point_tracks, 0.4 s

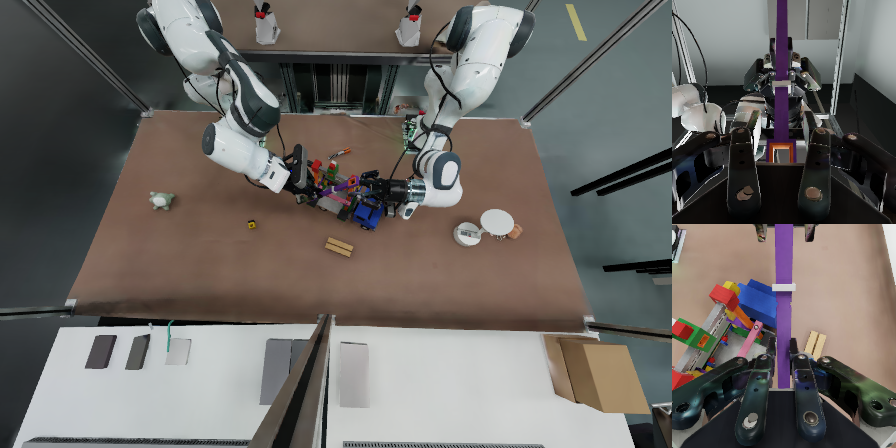R -61 -103 725, 64 25 72, -1 95 -32, 14. L 51 -114 680, -100 -5 -8, -2 94 -33, 38. Camera 1053, 0 -31 -95
0: (290.3, 179.7, 0.638)
1: (318.4, 189.4, 0.731)
2: (318.1, 198.3, 0.720)
10: (388.3, 190.8, 0.690)
11: (351.9, 196.5, 0.671)
12: (351.8, 180.5, 0.690)

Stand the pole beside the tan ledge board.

0: (290.0, 179.7, 0.638)
1: (318.1, 191.2, 0.728)
2: (317.9, 196.5, 0.722)
10: (388.5, 190.5, 0.689)
11: (352.0, 196.2, 0.669)
12: (352.0, 180.2, 0.688)
